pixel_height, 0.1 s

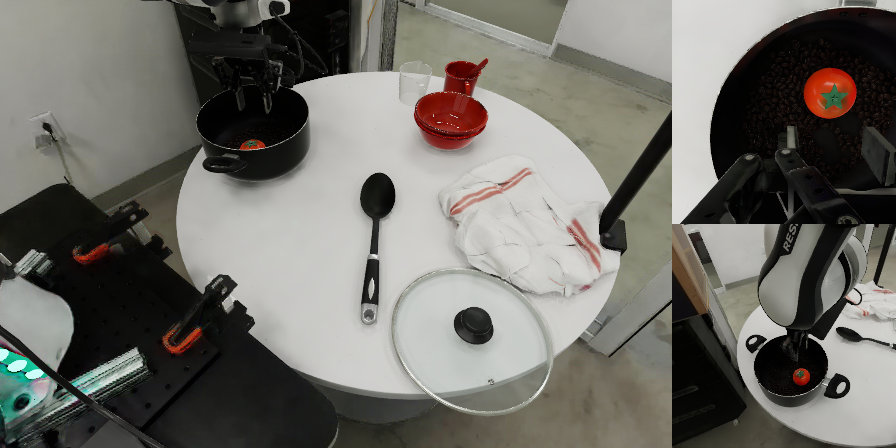R -175 478 737, -1 100 1, -98 -1 20, 51. Camera 628, -1 76 65, 100 2 0

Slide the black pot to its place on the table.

R282104169499529500497
